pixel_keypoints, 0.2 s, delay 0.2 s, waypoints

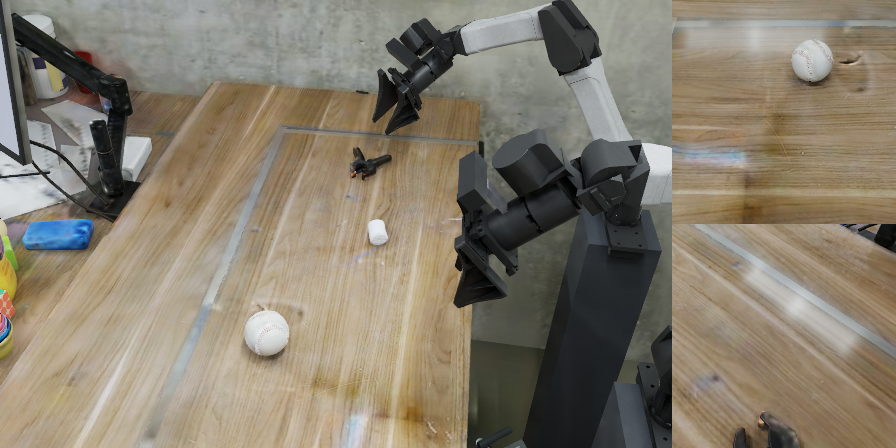R 105 -222 1619, -77 64 -2, -53 -61 59, 48. L 176 81 1007, -73 47 50, 16 -59 79, 74. Camera 903, 0 -80 -60

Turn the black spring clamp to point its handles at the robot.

R581323524553388519533362520
